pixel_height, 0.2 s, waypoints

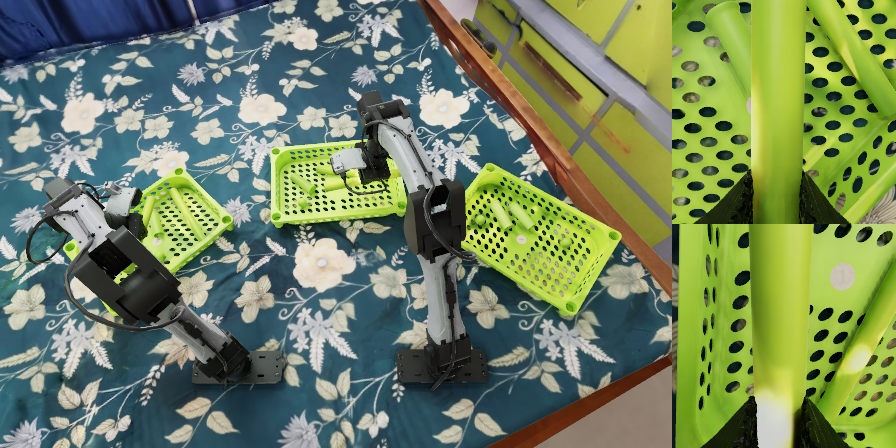R 54 841 594, -17 98 8, -22 -12 97, 21. L -494 847 447, 8 94 34, 100 -6 -5, 21. Camera 966, -2 88 48, 100 2 0

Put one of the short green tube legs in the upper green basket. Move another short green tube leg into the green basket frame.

R355186080498502501479 L117244092503493505479
